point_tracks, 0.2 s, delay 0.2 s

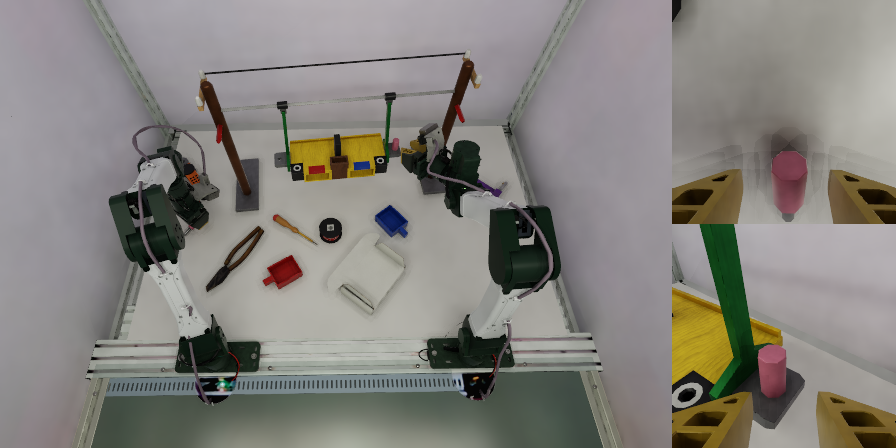R 194 -201 990, -61 -57 56, 78 -55 29, 30. L -411 -13 1078, -1 52 85, 79 52 -31, 43. Camera 950, -1 -50 -87
0: (443.6, 170.3, 0.924)
1: (402.1, 153.0, 0.983)
2: (415.7, 143.8, 0.998)
10: (179.6, 195.3, 0.976)
11: (201.3, 225.3, 1.069)
12: (186.6, 214.1, 1.088)

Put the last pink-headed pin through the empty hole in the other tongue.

0: (449.1, 174.3, 0.910)
1: (405.6, 158.1, 0.969)
2: (418.9, 148.3, 0.985)
10: (181.7, 198.6, 0.987)
11: (202.8, 228.5, 1.079)
12: (188.3, 217.1, 1.099)
